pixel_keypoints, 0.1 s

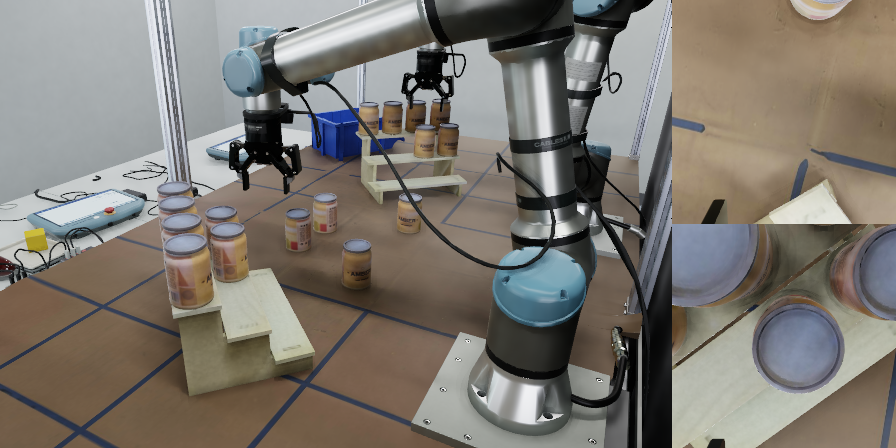R 268 -338 1555, 0 91 41, 93 15 -34, 87. L -146 -68 1104, 0 91 41, 97 11 -22, 87. Camera 593, 0 -91 -41

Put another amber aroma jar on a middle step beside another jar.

R592269500571329501608333499 L454390614478466610433459609
